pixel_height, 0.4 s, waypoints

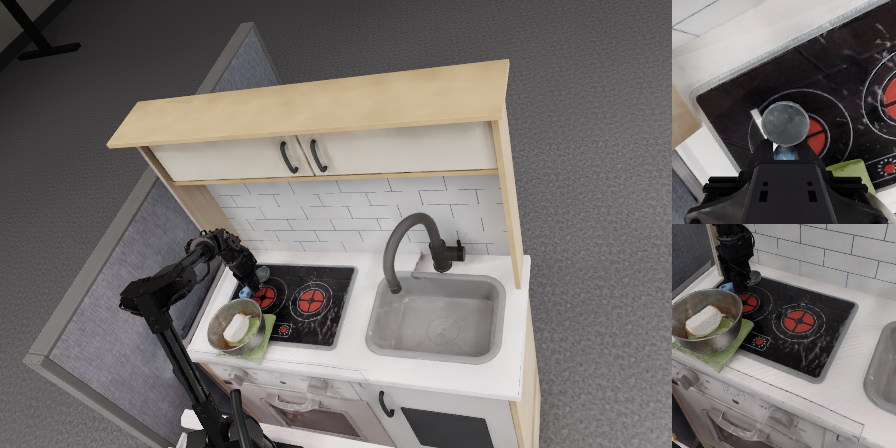R -465 847 692, -1 100 1, 76 1 -65, 19. Camera 952, -23 70 67, 95 31 0

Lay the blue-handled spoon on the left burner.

R254290089499500500481
